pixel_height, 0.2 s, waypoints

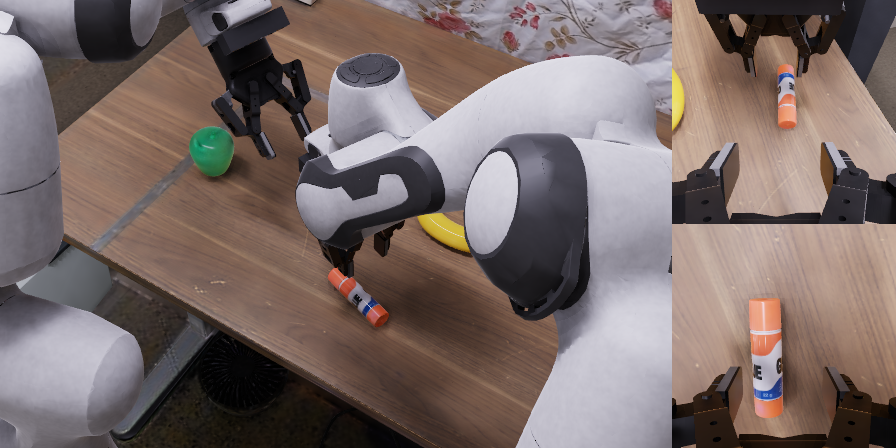R 34 968 759, 1 100 1, 80 -1 61, 50. L -74 872 886, 43 71 -56, -79 0 -61, 50. Camera 1059, 0 77 64, 100 0 0

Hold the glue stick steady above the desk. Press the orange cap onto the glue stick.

R368261094499499501501 L285138186500500500499
